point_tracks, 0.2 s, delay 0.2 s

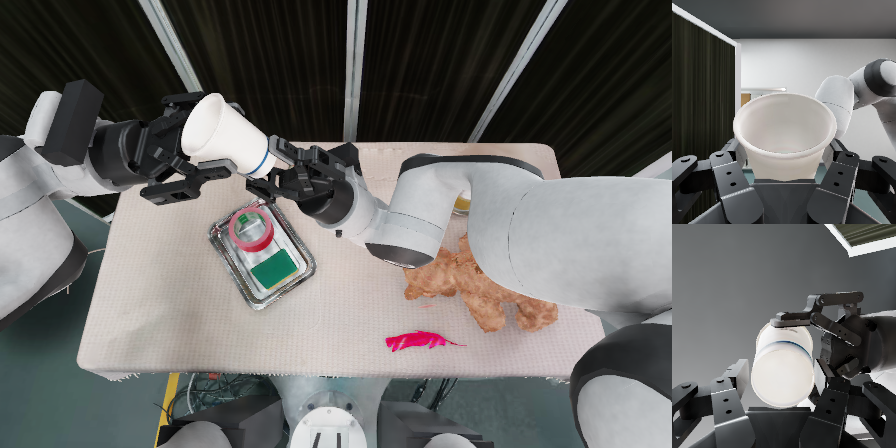R -93 -81 439, -58 -30 -75, -81 20 55, 58. L -122 -96 406, 97 -8 -24, -1 93 -37, 64. Camera 846, -1 -36 -93
0: (320.2, 193.3, 0.529)
1: (282.6, 146.7, 0.418)
2: (237.8, 166.2, 0.460)
10: (138.6, 152.7, 0.436)
11: (222.8, 171.6, 0.391)
12: (232.0, 108.3, 0.422)

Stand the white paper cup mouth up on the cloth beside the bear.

0: (320.1, 193.3, 0.529)
1: (282.6, 146.6, 0.418)
2: (237.9, 166.0, 0.460)
10: (140.6, 152.6, 0.437)
11: (224.0, 171.9, 0.392)
12: (233.7, 108.7, 0.422)
